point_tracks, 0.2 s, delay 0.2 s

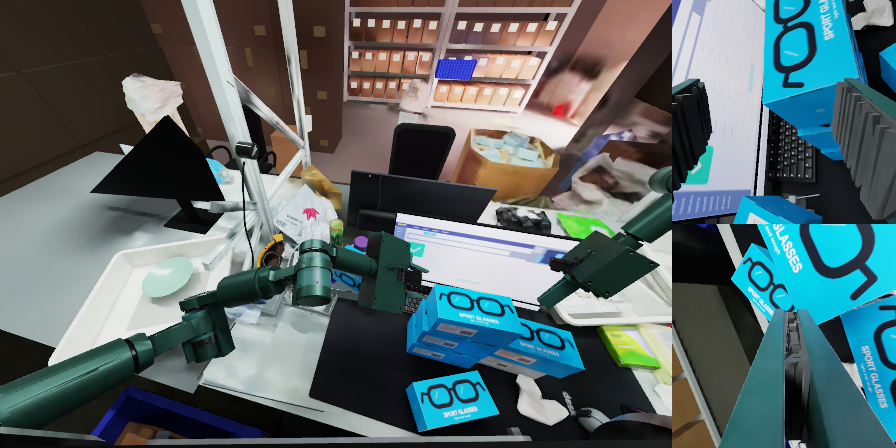R 460 166 497, -42 78 46, 57 -17 81, 0. L 200 140 541, 80 32 51, -20 94 -28, 52. Base. Camera 860, 0 -71 -70
0: (600.4, 261.2, 0.442)
1: (548.5, 302.1, 0.489)
2: (546.8, 298.1, 0.505)
10: (385.6, 272.4, 0.480)
11: (419.1, 298.7, 0.531)
12: (422.0, 268.0, 0.551)
base: (0.000, 0.000, 0.000)

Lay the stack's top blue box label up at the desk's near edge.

0: (589.2, 269.1, 0.461)
1: (540.3, 307.8, 0.508)
2: (539.0, 303.7, 0.524)
10: (383.8, 279.4, 0.498)
11: (416.6, 303.7, 0.549)
12: (419.3, 274.6, 0.569)
